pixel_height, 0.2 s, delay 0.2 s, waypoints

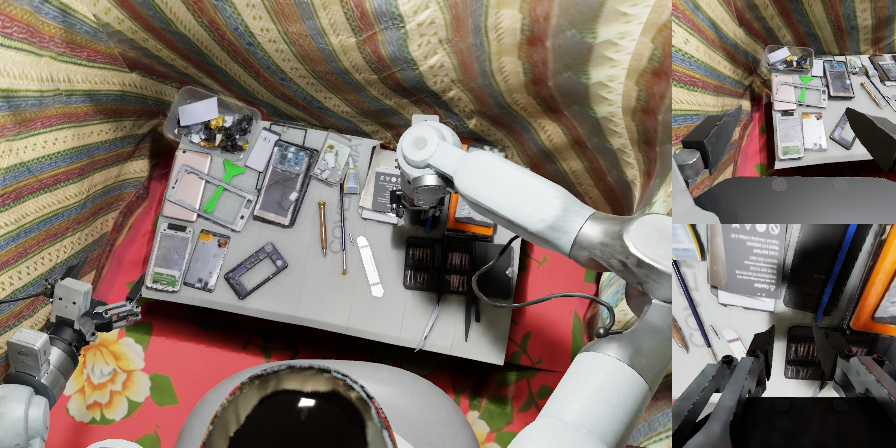R 127 1304 320, 0 100 -6, 100 0 -3, 36. L -355 1122 195, 23 59 78, 96 -1 -28, 92. Camera 1369, -1 97 23, 100 1 0

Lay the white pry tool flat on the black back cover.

R391238062504482500501
